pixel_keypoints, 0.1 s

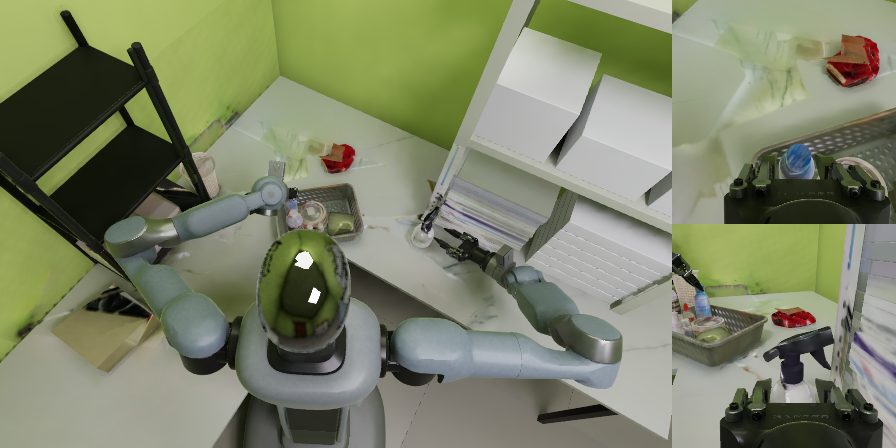R 346 35 1326, -64 -44 62, 74 -58 35, 49. L -163 -108 1374, 5 -9 99, 99 13 -4, 43. Camera 1287, 2 -49 -87

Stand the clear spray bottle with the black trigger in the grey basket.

R635542500599524501610508499 L444451473462453475440449475
